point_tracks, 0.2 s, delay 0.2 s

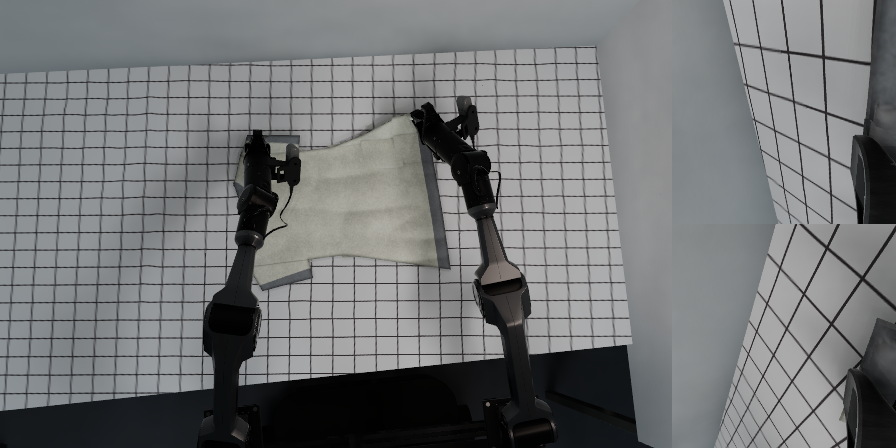R 184 -239 1438, -40 -56 72, 29 67 68, 12. L -175 -185 1443, -9 -66 74, -8 75 66, 12. Camera 1461, 0 -14 -99
0: (446.0, 142.8, 1.352)
1: (416.4, 111.9, 1.427)
2: (419.3, 122.9, 1.449)
10: (258.1, 173.9, 1.354)
11: (258.1, 147.5, 1.454)
12: (258.1, 135.8, 1.433)

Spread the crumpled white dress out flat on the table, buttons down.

0: (446.0, 143.5, 1.355)
1: (416.9, 115.5, 1.436)
2: (418.7, 122.6, 1.450)
10: (256.1, 171.9, 1.346)
11: (256.7, 142.1, 1.440)
12: (256.6, 134.7, 1.427)
